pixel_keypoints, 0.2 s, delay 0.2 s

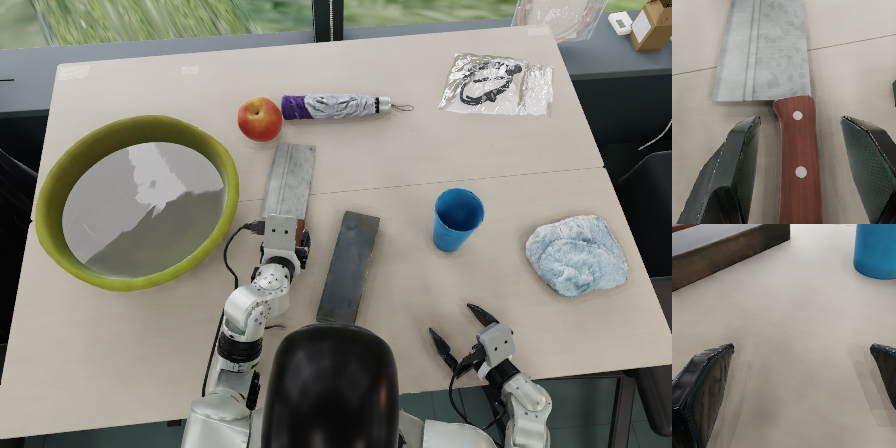R 204 169 839, -52 -60 61, 85 -45 28, 82. L -81 14 878, 10 -56 82, 99 11 -5, 45. Camera 856, -1 -42 -91

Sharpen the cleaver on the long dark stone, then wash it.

L446551543474508549443503548
